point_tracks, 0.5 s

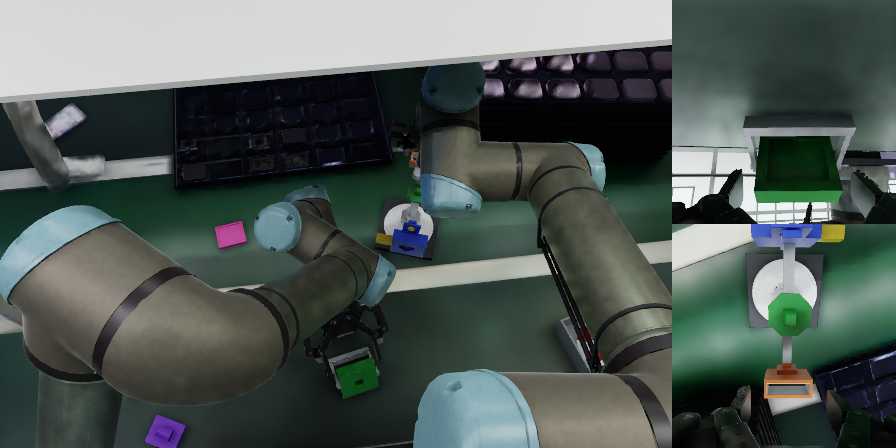R 161 -125 984, 4 15 99, -97 -21 8, 64. L 33 251 963, 28 96 -2, 95 -28 14, 86. Camera 1024, 0 -43 -90
0: (435.8, 132.0, 0.865)
1: (450.0, 158.3, 0.980)
2: (403.6, 148.7, 0.987)
10: (335.6, 302.0, 0.965)
11: (383.8, 358.8, 0.970)
12: (326.0, 378.0, 0.956)

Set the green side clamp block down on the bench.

0: (435.8, 132.0, 0.865)
1: (450.1, 158.3, 0.980)
2: (403.6, 148.8, 0.987)
10: (336.2, 302.0, 0.964)
11: (376.7, 361.5, 0.967)
12: (333.9, 375.5, 0.957)
